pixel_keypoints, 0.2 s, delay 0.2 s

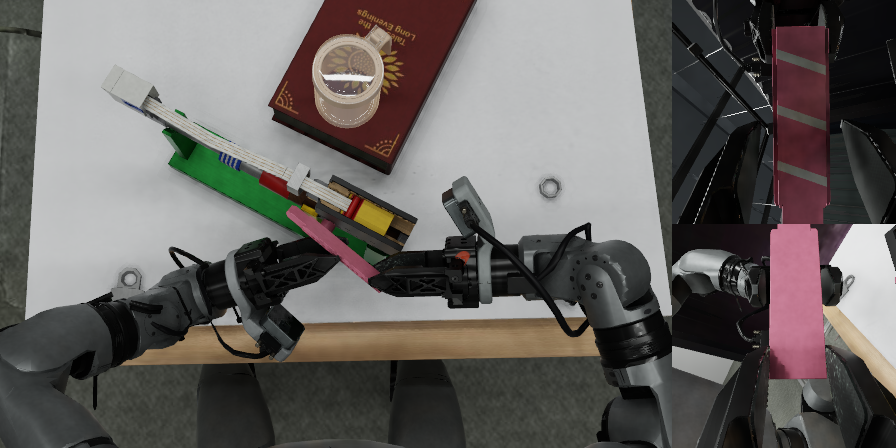R 45 49 740, -98 4 20, 18 -31 93, 31. L -3 28 742, 92 -28 -28, 19 -31 93, 46. Camera 952, 0 -18 -98

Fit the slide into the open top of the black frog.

R671569500545581519547570481 L400584494513520490502552496
